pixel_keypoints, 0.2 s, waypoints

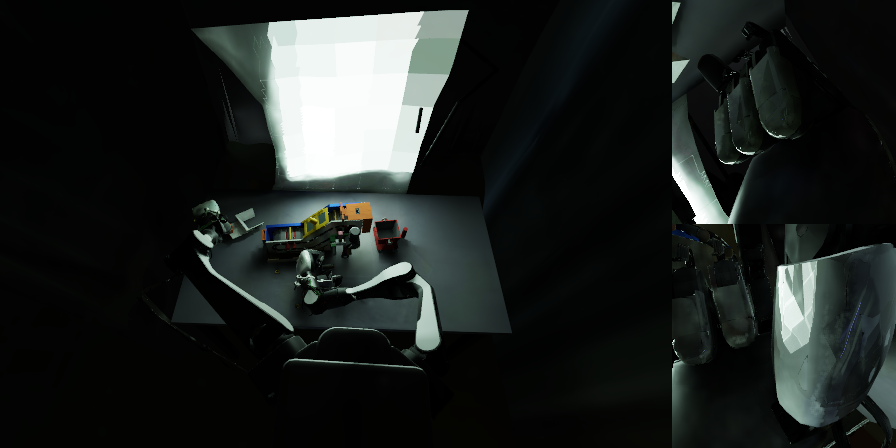R -44 160 1317, 37 18 91, 52 77 -36, 37, tips 29 102 74, 32 40 79, 27 73 8, 43 70 -3, 56 69 -17. L -424 1 1326, 43 16 89, -61 -67 42, 35, tips 26 -99 81, 27 -38 83, 22 -72 16, 38 -71 6, 54 -70 -5. Camera 1221, 2 -54 -84

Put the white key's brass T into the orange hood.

R476561506487559502491570510t501492498i501508497 L365492500385491502393510498t500501500i500499500m500500500r500500500
